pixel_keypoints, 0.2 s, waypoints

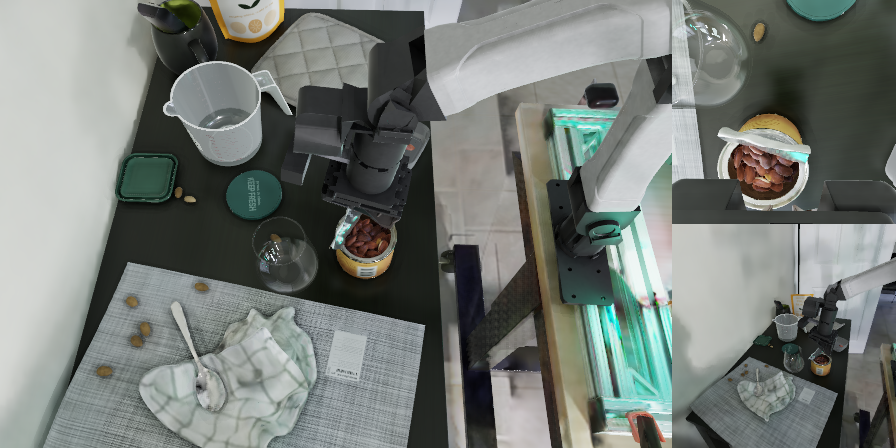R 73 -10 693, -11 44 89, 24 -86 45, 17. Camera 703, 0 -46 -89

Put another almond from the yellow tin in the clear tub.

R570425480545514483551474486
